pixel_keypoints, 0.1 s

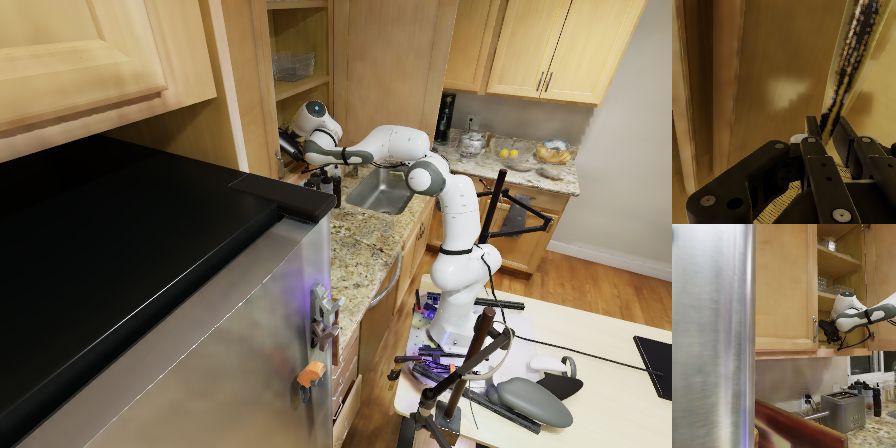R -222 -323 1398, -46 18 87, -75 -61 -27, 13. Camera 1083, 0 -82 -57

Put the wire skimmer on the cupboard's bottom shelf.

R451374506446392507442387510
